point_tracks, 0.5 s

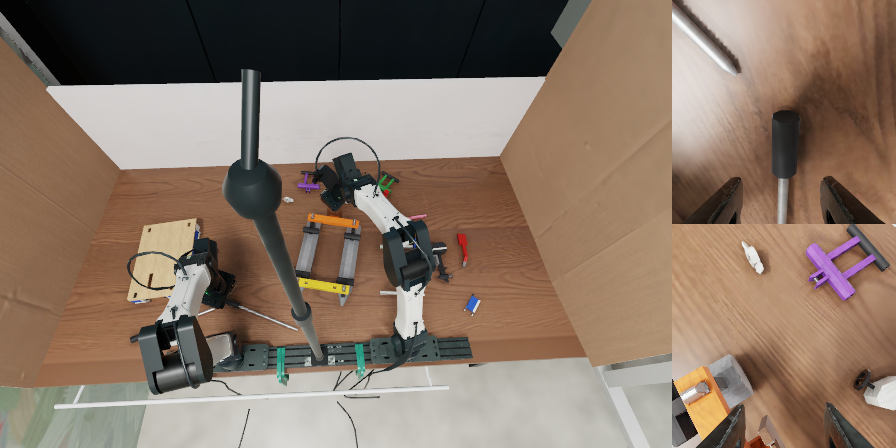R -28 -92 1044, -44 3 90, 65 -68 34, 39. L -339 225 963, -2 51 86, 33 -81 49, 40. Camera 1010, 0 -52 -86
0: (344.3, 191.7, 0.937)
1: (321.5, 202.1, 1.034)
2: (333.2, 190.5, 1.054)
10: (212.8, 284.0, 0.860)
11: (230.1, 288.6, 0.977)
12: (220.2, 306.8, 0.948)

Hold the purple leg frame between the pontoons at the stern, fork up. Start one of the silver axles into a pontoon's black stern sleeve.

0: (323.5, 186.2, 0.947)
1: (309.1, 186.8, 1.058)
2: (325.4, 181.5, 1.067)
10: (212.8, 284.0, 0.859)
11: (230.1, 288.6, 0.977)
12: (220.2, 306.8, 0.948)
